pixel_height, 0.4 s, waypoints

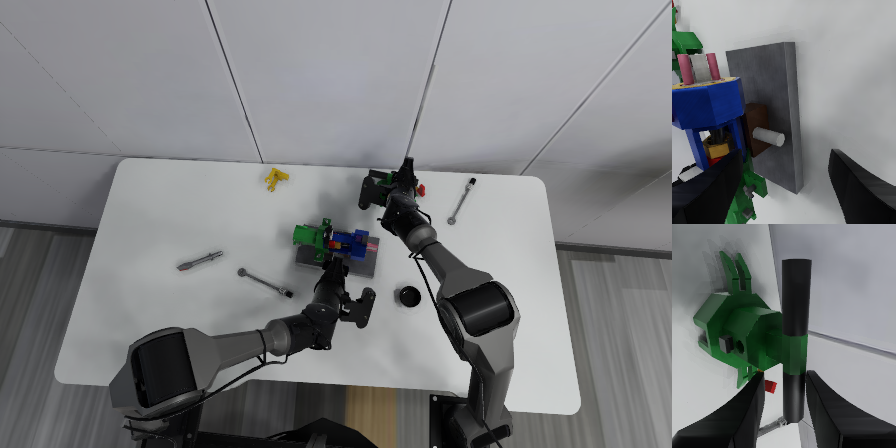R 157 849 456, 18 71 68, 16 -71 69, 31. L -9 873 223, 11 80 58, -25 59 -77, 70. Camera 958, -1 92 38, 100 1 0

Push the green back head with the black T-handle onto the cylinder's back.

R403181103501501500501 L334279085500500500501
